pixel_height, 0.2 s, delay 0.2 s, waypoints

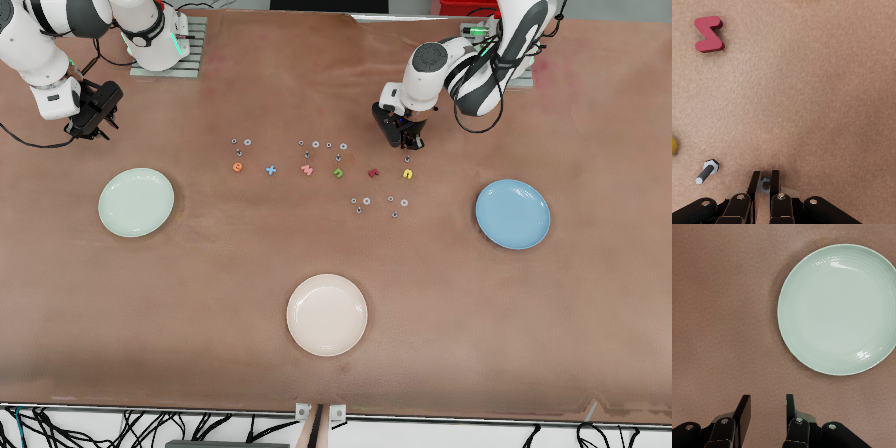R -545 859 520, 1 100 0, -49 0 -87, 32. L 204 1016 579, 0 100 1, -43 -1 90, 12. Camera 1033, 1 95 31, 100 -1 0

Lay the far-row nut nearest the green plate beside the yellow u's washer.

R108130174499500500499 L400145015499499499488
